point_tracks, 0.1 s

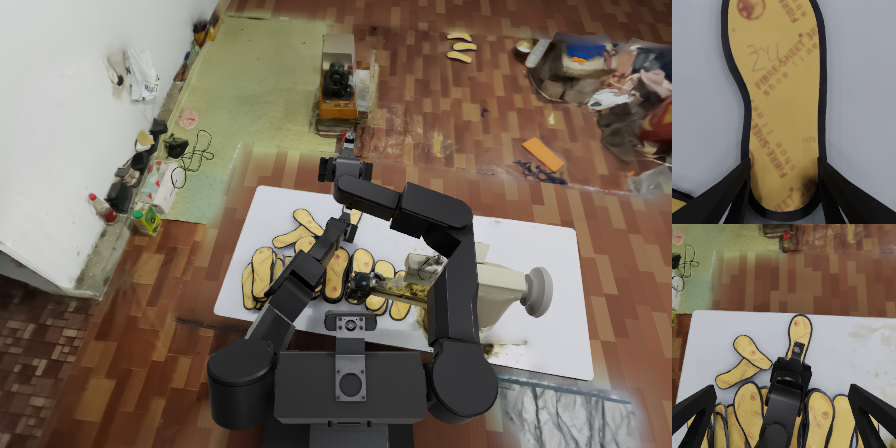R 25 -145 1168, -1 -5 100, 99 11 2, 99. L 33 28 1486, 16 8 98, 93 31 -18, 49. Camera 1312, 2 -50 -86
0: (346.3, 170.5, 1.049)
1: (324.2, 171.5, 1.167)
2: (365.0, 176.3, 1.170)
10: (340.1, 229.3, 1.368)
11: (353.8, 234.5, 1.480)
12: (336.3, 228.6, 1.492)

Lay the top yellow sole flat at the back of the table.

0: (346.3, 170.5, 1.049)
1: (324.1, 171.5, 1.167)
2: (365.2, 176.3, 1.170)
10: (340.1, 229.3, 1.368)
11: (352.7, 234.2, 1.481)
12: (337.4, 229.1, 1.492)
